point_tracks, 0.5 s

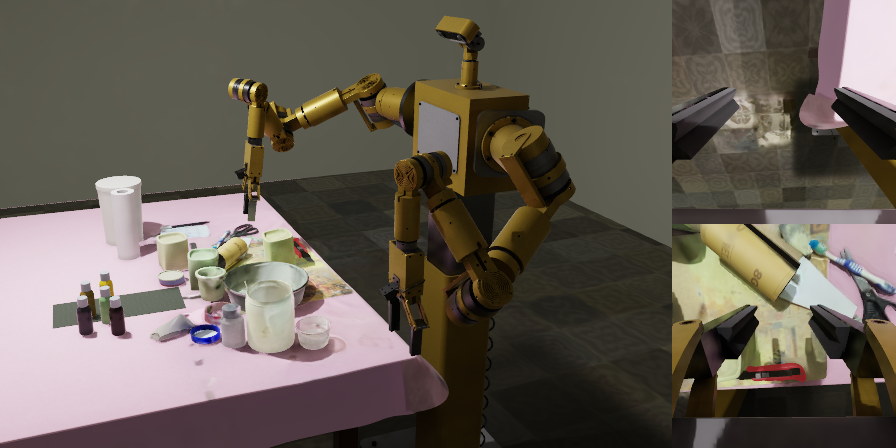R -269 -29 2198, -11 95 30, -31 -32 90, 54. L 144 254 1504, 1 93 36, -33 -34 88, 91. Camera 861, 0 -94 -34
0: (252.2, 177.1, 2.163)
1: (251.5, 218.4, 2.165)
2: (246.7, 211.1, 2.232)
10: (405.5, 293.3, 1.461)
11: (393.6, 331.8, 1.553)
12: (415.6, 357.4, 1.455)

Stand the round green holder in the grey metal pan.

0: (249.0, 187.0, 2.055)
1: (243.6, 230.2, 2.048)
2: (238.1, 222.5, 2.116)
10: (404.9, 293.1, 1.464)
11: (393.0, 331.6, 1.556)
12: (414.9, 357.1, 1.458)
